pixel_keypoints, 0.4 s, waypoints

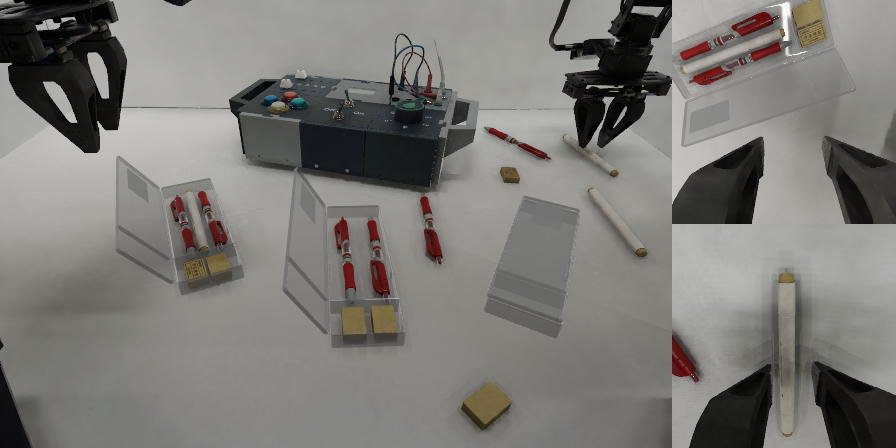R 431 -140 670, 1 79 61, 100 -6 6, 28. L -221 -94 364, 0 80 60, 4 60 -80, 40. Camera 312, 0 -81 -59

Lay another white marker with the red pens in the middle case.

R782279509741388506765386505 L200126500245366505272330495
